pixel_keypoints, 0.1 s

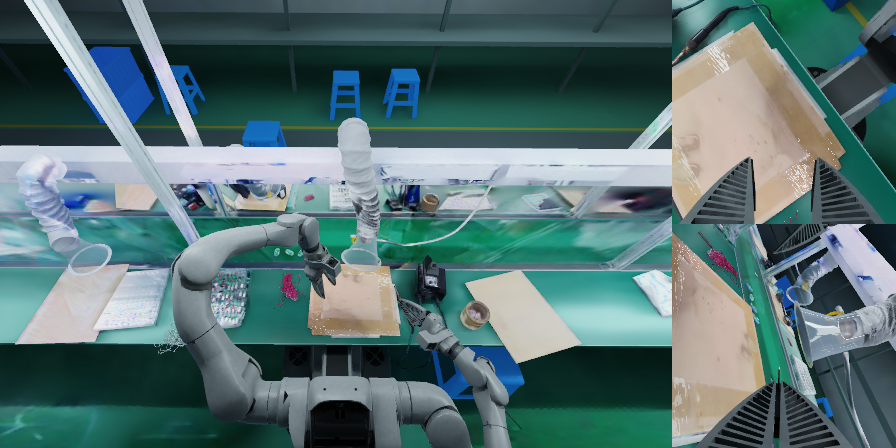R 260 306 1143, -56 -48 67, 28 -88 -39, 1. L -31 250 1121, 20 73 65, -57 63 -52, 60. Camera 1214, 0 -64 -77

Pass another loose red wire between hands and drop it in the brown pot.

R597651497574619498575616502 L484568500485611497499583503
